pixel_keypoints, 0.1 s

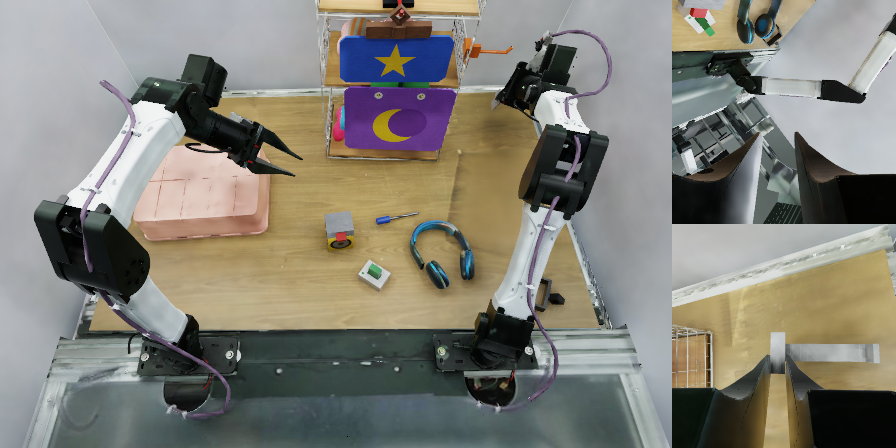R 434 -333 1038, -6 -47 88, 95 25 20, 12. L -83 -110 724, 80 27 54, 43 -88 -19, 27. Camera 861, -2 -49 -87

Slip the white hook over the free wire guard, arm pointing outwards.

R696325435667310444674314443 L385387531456391508446428524
